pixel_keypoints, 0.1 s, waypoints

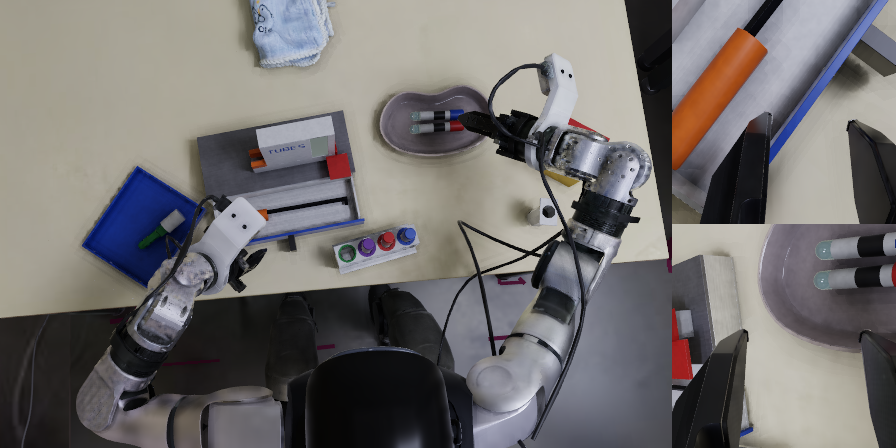R 194 -139 831, -60 -35 72, 74 10 66, 42. L -119 30 870, 43 -25 87, 68 72 -13, 30. Camera 921, 0 -15 -99

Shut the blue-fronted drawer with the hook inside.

R714376467623352477656353476 L370599498433561495403528496
